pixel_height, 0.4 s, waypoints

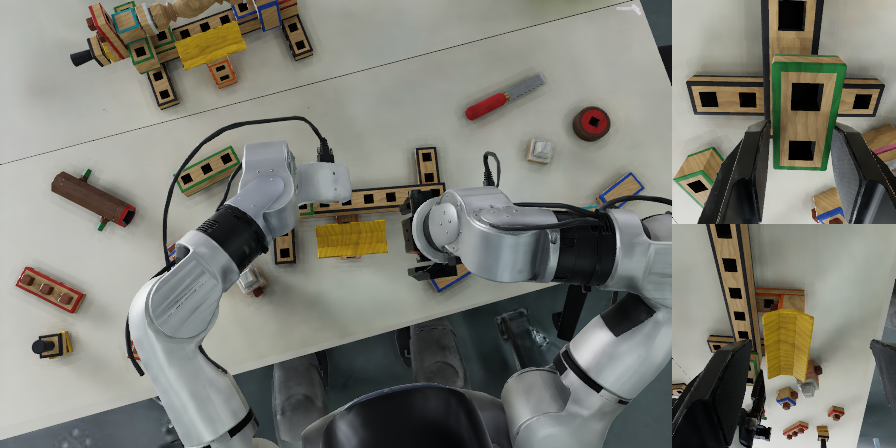R 89 667 95, -21 98 3, 12 5 -99, 64. L -68 760 155, 0 100 -3, 11 -3 -99, 31. Camera 834, 0 99 17, 100 0 0

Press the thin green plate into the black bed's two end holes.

R410239168500500500499 L287201078503500500469
